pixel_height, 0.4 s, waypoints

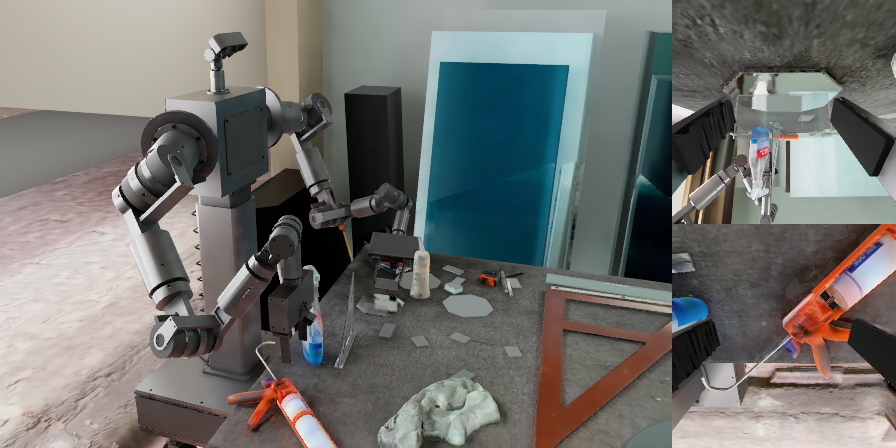R -98 763 1248, 2 100 0, -32 1 -95, 96. L 168 850 1789, -24 62 -74, 95 0 -31, 72. Camera 896, 0 34 94, 100 0 0

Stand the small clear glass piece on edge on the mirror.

L387286029501501499494
